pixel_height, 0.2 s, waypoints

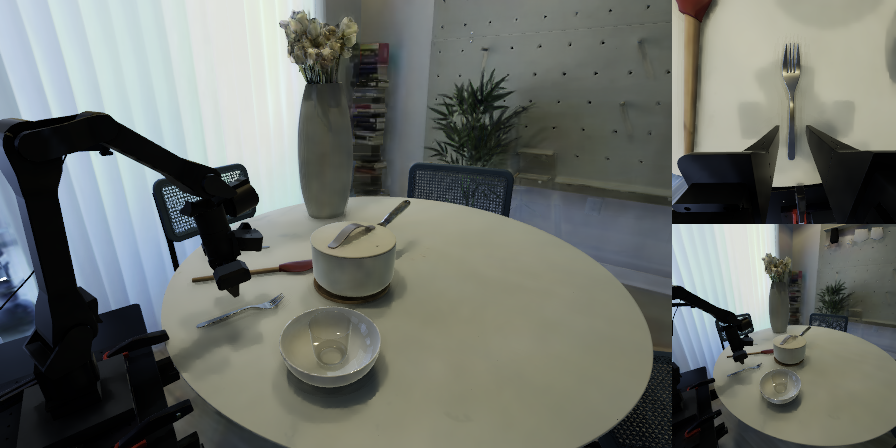R -223 420 654, 13 99 6, 46 0 -89, 30. Camera 488, -1 39 92, 100 1 0

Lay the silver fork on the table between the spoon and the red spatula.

R233289067500500500499
